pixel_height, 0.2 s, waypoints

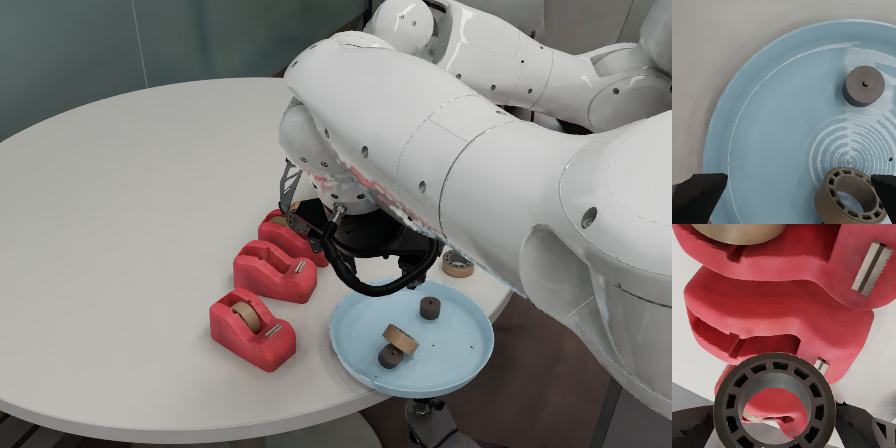R -40 475 708, -45 69 -57, 88 44 -17, 41. L 45 469 580, 14 93 35, 91 1 -41, 56. Camera 562, 0 57 82, 100 0 0

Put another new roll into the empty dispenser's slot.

R293218088499500499459 L385280093495518503499
